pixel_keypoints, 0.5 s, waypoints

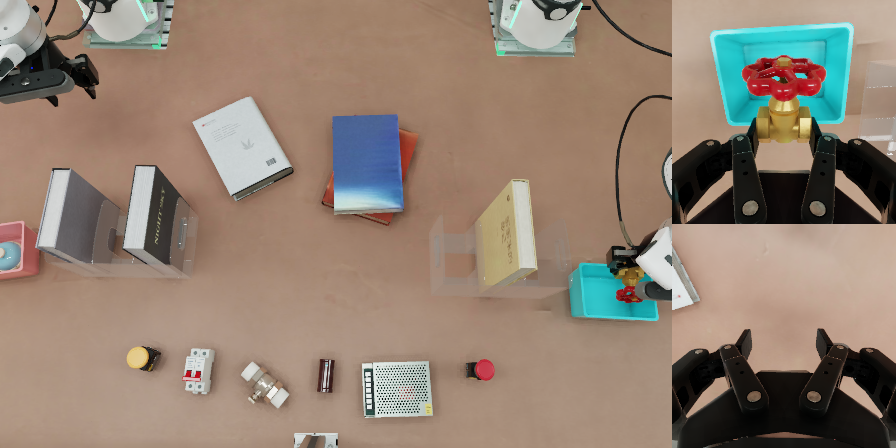R -513 -248 962, 0 31 95, -98 21 -7, 70. L 562 84 946, 5 31 95, -99 -8 8, 49. Camera 1045, 0 -31 -95

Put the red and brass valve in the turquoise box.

R204254498264304498215318498 L829555503782576501797576506
